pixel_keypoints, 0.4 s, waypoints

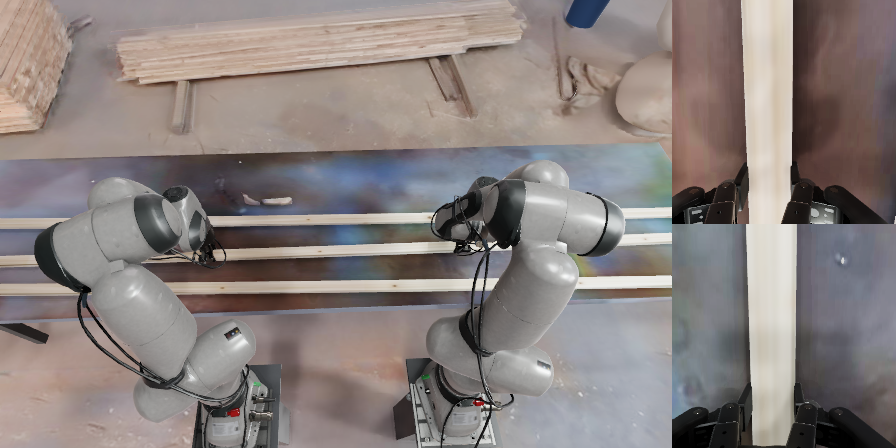R 421 77 1323, 0 54 84, 4 84 -54, 39. L -426 106 1300, 1 53 85, -5 -84 53, 38. Camera 1178, 0 -53 -85

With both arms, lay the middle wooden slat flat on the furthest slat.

R631473468621499462622506478 L363482470374508465374517480
